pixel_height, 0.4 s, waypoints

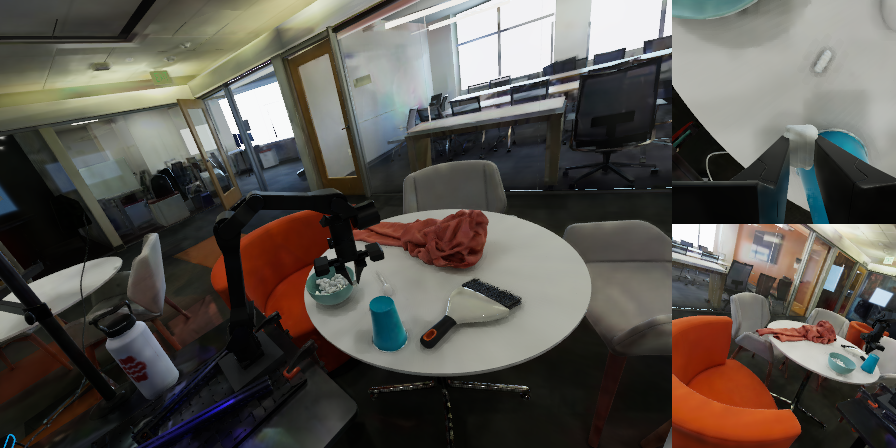R -65 450 651, -2 100 0, 99 2 12, 11. Camera 589, -10 38 92, 97 25 0

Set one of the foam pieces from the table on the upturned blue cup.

R368280168500563501496
